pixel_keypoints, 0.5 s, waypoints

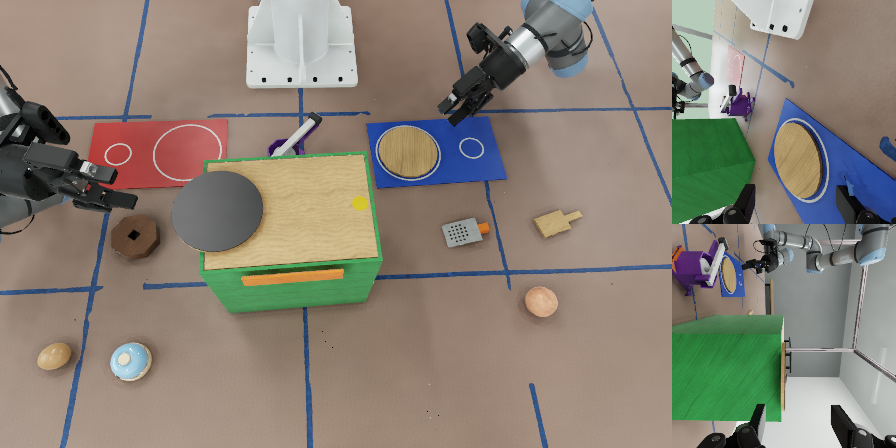R -303 -49 617, 98 18 -3, 5 -41 -91, 70. L 234 -227 927, -71 63 31, 45 6 89, 87. Camera 810, 4 -41 -91

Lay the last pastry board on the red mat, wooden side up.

R208427499301471502275423495 L672244404629320424620319439
